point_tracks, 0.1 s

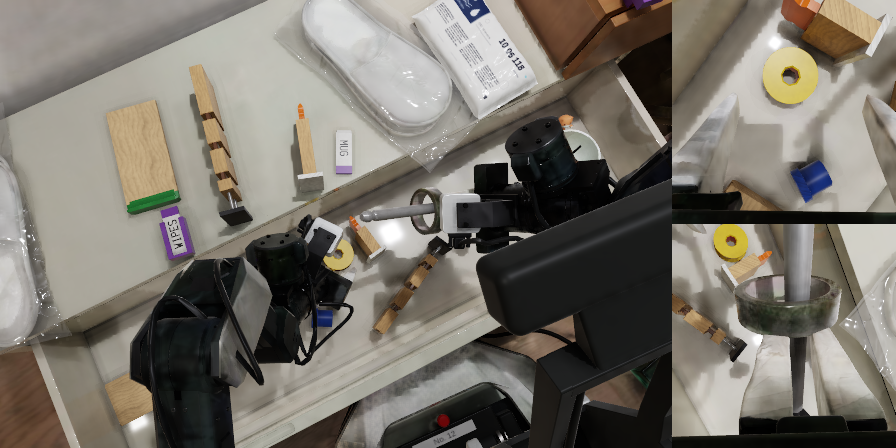R 148 -23 707, -59 -5 81, -6 -99 -10, 14. L -14 61 855, 33 -27 90, 89 42 -20, 79. Camera 762, 0 -19 -98
0: (525.7, 209.1, 0.610)
1: (447.3, 219.6, 0.708)
2: (446.4, 194.5, 0.705)
10: (297.9, 291.0, 0.747)
11: (354.8, 275.5, 0.845)
12: (300.9, 248.9, 0.865)

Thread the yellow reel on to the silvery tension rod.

0: (526.4, 206.0, 0.605)
1: (445.6, 210.8, 0.701)
2: (445.1, 195.7, 0.699)
10: (304.8, 288.0, 0.761)
11: (357.6, 273.8, 0.863)
12: (304.0, 246.0, 0.878)
